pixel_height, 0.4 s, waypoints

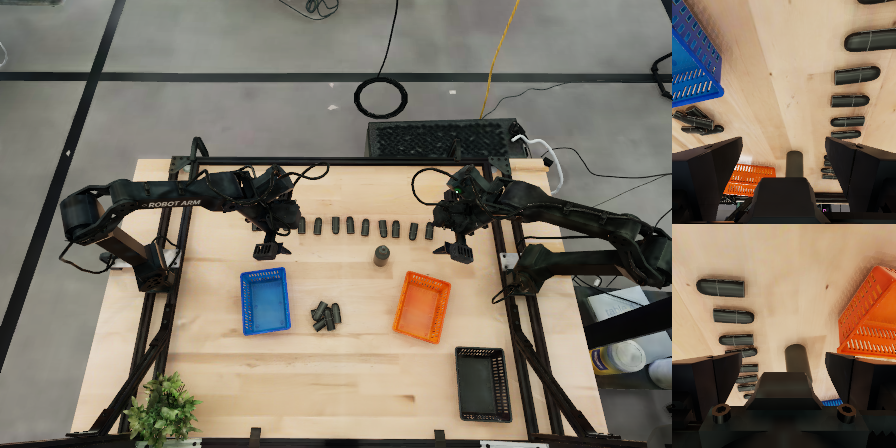R 248 926 381, -50 86 -6, -4 -9 -100, 70. L -113 923 379, 48 87 -13, 18 5 98, 71. Camera 1031, 0 91 41, 100 0 0

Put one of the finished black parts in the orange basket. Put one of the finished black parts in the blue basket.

R435225068502509446499 L313219066512492555499
